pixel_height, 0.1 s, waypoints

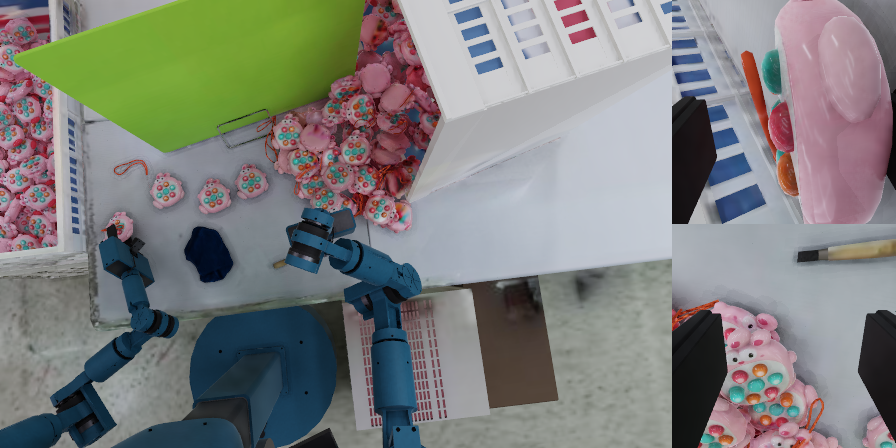R -31 1014 89, 0 100 -1, -96 0 -29, 46. L -601 1156 100, -48 51 71, 29 86 -41, 54. Camera 1206, 0 99 11, 100 0 0

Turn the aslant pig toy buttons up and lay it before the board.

R324235192501500500501 L124245060500500500501
